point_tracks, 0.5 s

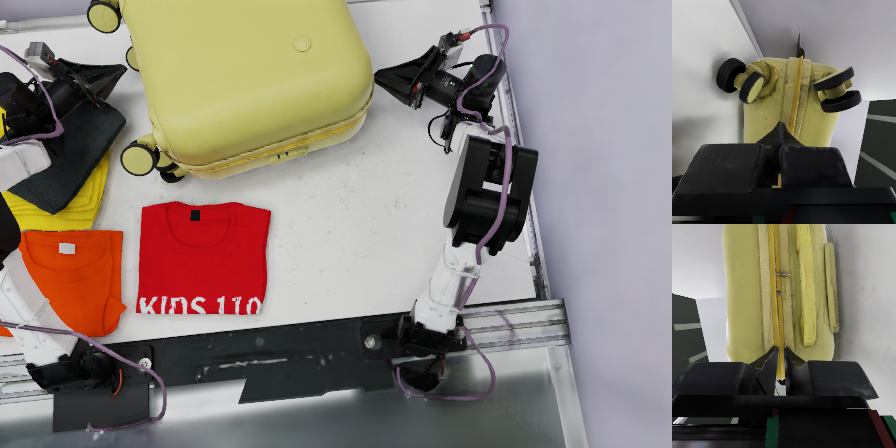R 91 -285 835, -84 -51 17, 5 25 97, 8. L -434 -309 861, 60 -75 27, 0 -33 -94, 0. Camera 885, 0 -20 -98
0: (438.1, 104.8, 0.814)
1: (383.5, 71.3, 0.821)
2: (382.7, 79.9, 0.849)
10: (71.2, 109.3, 0.829)
11: (115.0, 64.6, 0.852)
12: (119.7, 71.3, 0.871)

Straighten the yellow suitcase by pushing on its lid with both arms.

0: (438.1, 104.8, 0.814)
1: (383.5, 71.4, 0.822)
2: (382.7, 79.8, 0.849)
10: (77.6, 100.9, 0.821)
11: (119.3, 53.2, 0.835)
12: (124.1, 59.5, 0.854)
